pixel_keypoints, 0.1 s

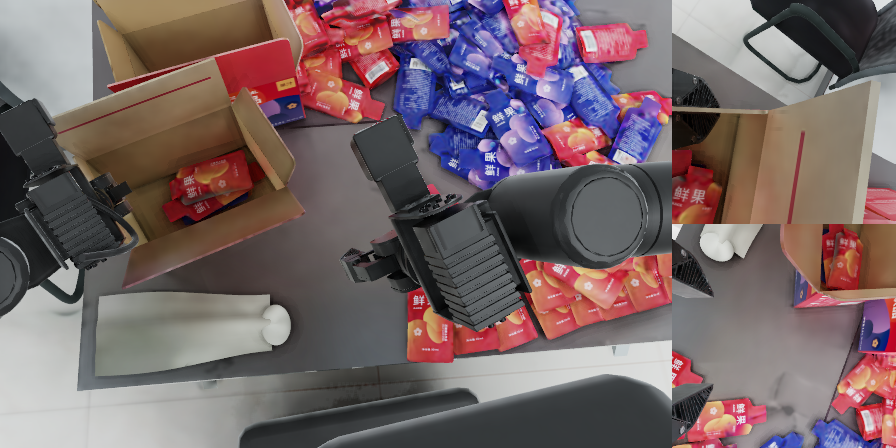R 64 20 657, -16 -2 99, 89 -44 14, 77. L -320 -37 761, -26 -14 96, 85 -51 16, 4. Camera 833, 0 -30 -95

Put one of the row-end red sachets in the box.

R597599532536601535612560522 L258474500278455500265466500
